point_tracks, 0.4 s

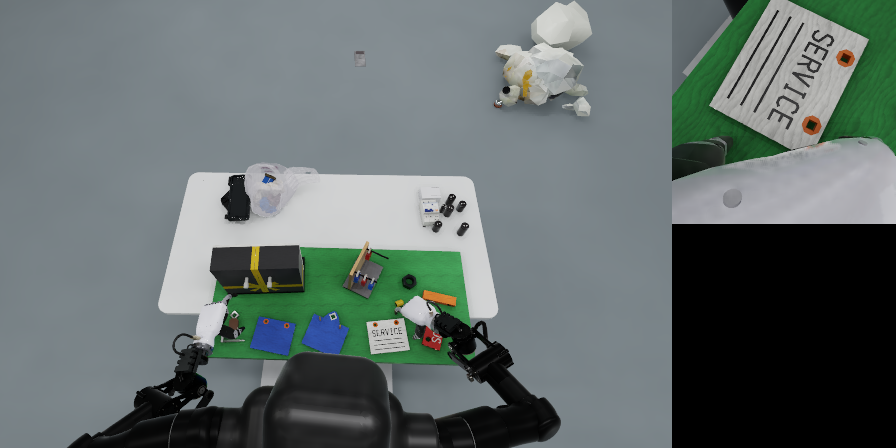R 231 336 1220, -42 65 63, -55 -73 39, 86, tips -57 92 190, -57 193 200, -63 120 151, -83 124 141, -103 129 132. L -299 271 1126, 66 -3 75, -24 -96 18, 91, tips 33 88 185, 33 209 191, 43 126 146, 64 131 139, 85 135 132. Camera 1286, 1 -47 -88
0: (426.3, 306.7, 1.145)
1: (415.7, 338.7, 1.200)
2: (395.7, 311.9, 1.241)
3: (-0.057, 0.092, 0.190)
4: (-0.057, 0.193, 0.200)
5: (-0.063, 0.120, 0.151)
6: (-0.083, 0.124, 0.141)
7: (-0.103, 0.129, 0.132)
10: (202.2, 321.1, 1.036)
11: (235.3, 294.4, 1.136)
12: (242.2, 330.5, 1.116)
13: (0.033, 0.088, 0.185)
14: (0.033, 0.209, 0.191)
15: (0.043, 0.126, 0.146)
16: (0.064, 0.131, 0.139)
17: (0.085, 0.135, 0.132)

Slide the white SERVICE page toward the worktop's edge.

0: (425.2, 307.8, 1.153)
1: (414.5, 339.3, 1.208)
2: (395.0, 313.3, 1.249)
